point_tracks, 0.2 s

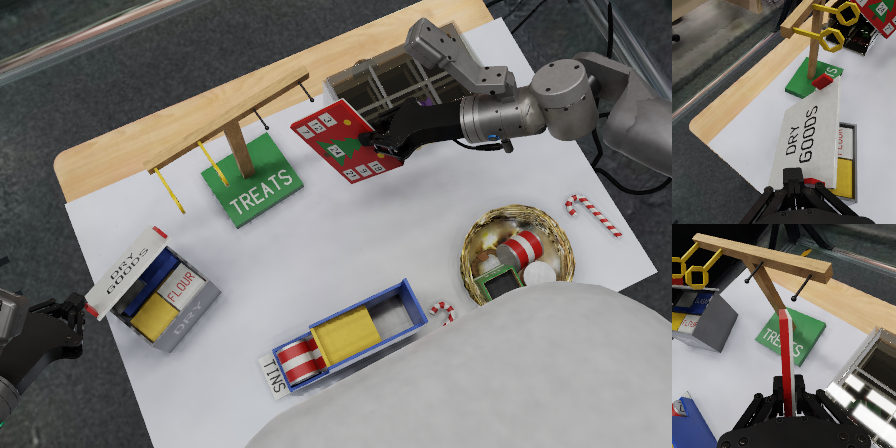R 41 -119 876, -85 7 52, 27 -80 54, 10. L -318 94 814, 32 -58 75, 92 38 -10, 0. Camera 1012, 0 -27 -96
0: (452.6, 120.5, 0.813)
1: (364.3, 142.5, 0.868)
2: (369.8, 126.1, 0.884)
10: (10.1, 373.6, 0.724)
11: (84.4, 303.9, 0.813)
12: (70.0, 297.6, 0.815)

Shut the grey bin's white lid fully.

0: (443.8, 113.7, 0.805)
1: (360.3, 141.6, 0.869)
2: (363.0, 129.8, 0.878)
10: (33.3, 389.1, 0.732)
11: (104.2, 318.2, 0.821)
12: (89.9, 312.0, 0.823)
